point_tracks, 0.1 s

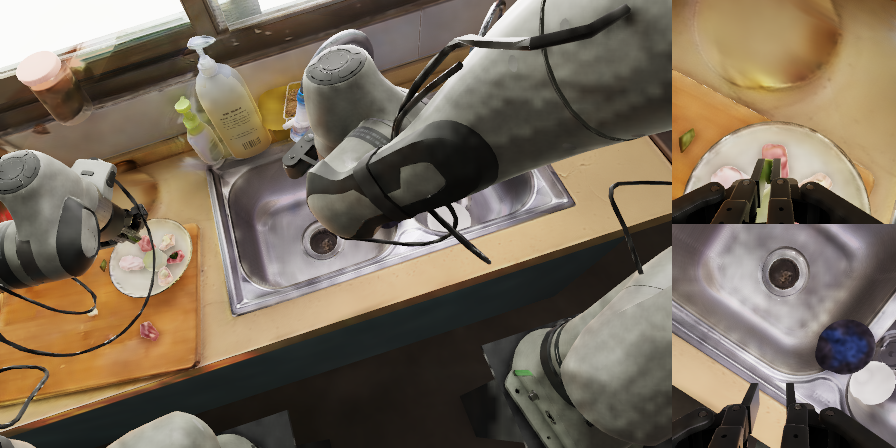R 42 -17 754, 12 44 89, 61 -74 28, 26. L -429 26 869, -2 26 97, 80 -57 17, 9. Camera 807, -12 -44 -89
0: (353.6, 179.8, 0.647)
1: (351.7, 223.9, 0.748)
2: (366.4, 205.5, 0.761)
10: (103.5, 221.4, 0.753)
11: (139.4, 232.4, 0.872)
12: (127.1, 240.4, 0.867)

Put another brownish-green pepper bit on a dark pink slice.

0: (355.4, 179.2, 0.648)
1: (353.2, 223.5, 0.748)
2: (368.1, 205.0, 0.761)
10: (103.4, 221.3, 0.753)
11: (137.4, 233.6, 0.871)
12: (129.0, 239.0, 0.867)
